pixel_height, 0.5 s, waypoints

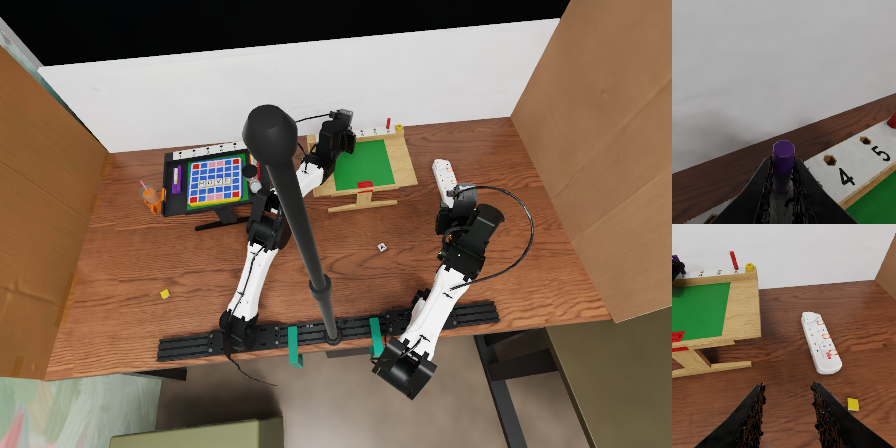R 281 760 470, 1 41 91, 100 -1 -1, 30. L 21 825 812, 36 27 89, 93 -1 -37, 10. Camera 1011, -2 88 48, 100 2 0

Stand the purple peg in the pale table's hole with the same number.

R438159330510480495501 L347127201502500500520
